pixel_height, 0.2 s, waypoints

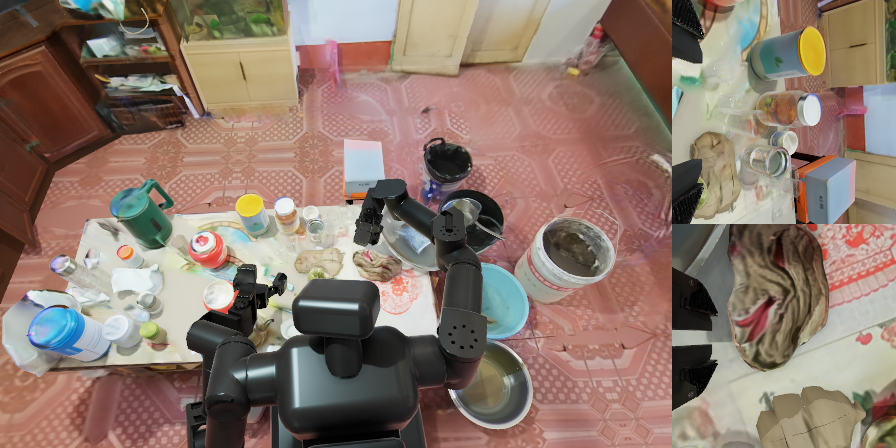R 95 1270 656, -2 100 -5, -94 0 33, 13. L -241 1113 470, 8 58 81, 100 -1 -9, 82. Camera 1335, -2 87 50, 100 2 0

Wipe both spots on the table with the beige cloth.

R369240065499501500499
